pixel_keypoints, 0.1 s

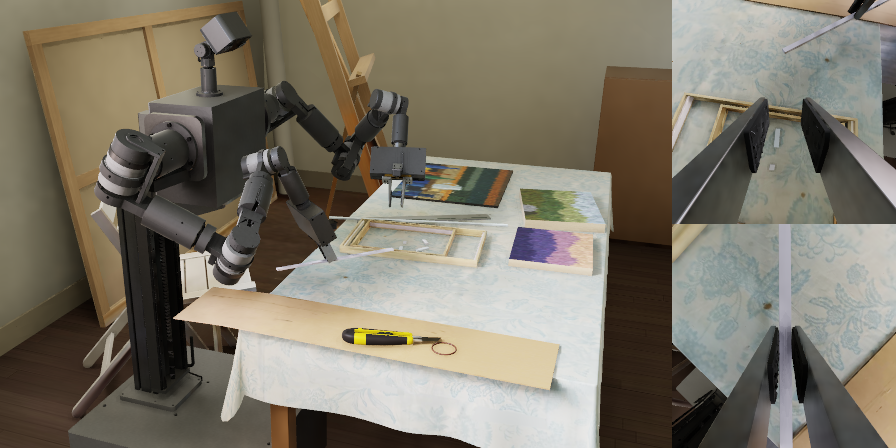R -17 81 1936, 39 79 47, 41 31 -86, 9. L 169 -62 2122, -8 95 -31, -99 -4 13, 26. Camera 823, 0 -94 -34

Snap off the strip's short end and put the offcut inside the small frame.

R476491501492544499496548504 L563408501554467501567467501
